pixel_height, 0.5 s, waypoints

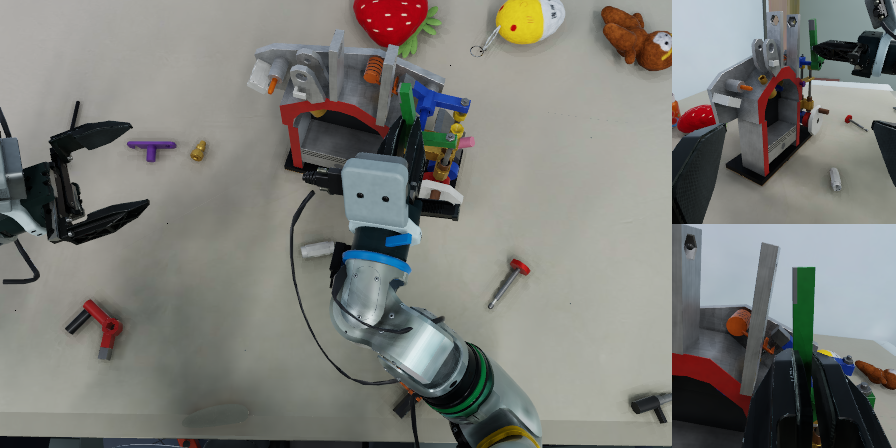R 66 456 271, 23 -8 97, 94 -23 -24, 9. L -197 482 246, 94 -12 32, 33 0 -94, 81. Camera 663, 0 93 36, 100 0 0

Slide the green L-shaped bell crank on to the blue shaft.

R414128207501501500491 L129166180500500500501
